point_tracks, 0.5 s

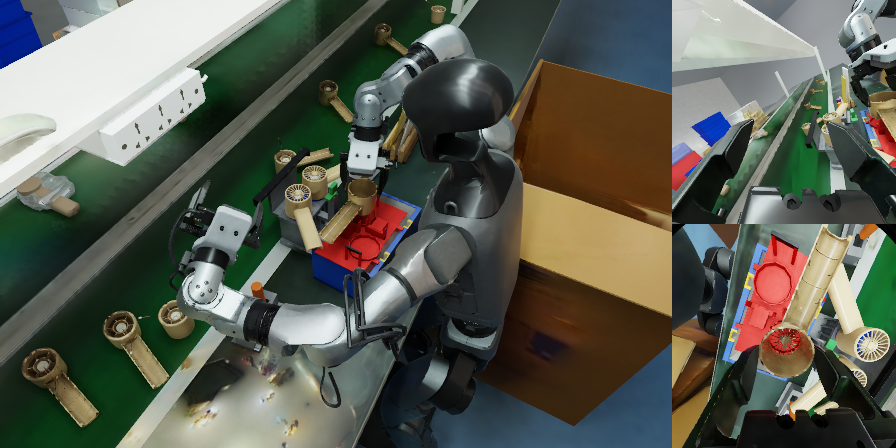R 52 -68 897, -4 85 52, -98 -13 13, 57. L -162 -42 734, 16 -82 55, 87 38 31, 81. Camera 801, 0 -67 -74
0: (367.7, 129.2, 0.835)
1: (382.7, 191.1, 0.892)
2: (343.0, 186.4, 0.902)
10: (210.2, 263.4, 0.668)
11: (263.3, 210.3, 0.750)
12: (203.2, 184.6, 0.718)

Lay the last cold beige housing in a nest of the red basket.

0: (366.7, 129.0, 0.836)
1: (371.4, 189.7, 0.896)
2: (352.5, 187.3, 0.901)
10: (209.5, 261.8, 0.665)
11: (263.0, 208.8, 0.747)
12: (202.5, 182.5, 0.715)
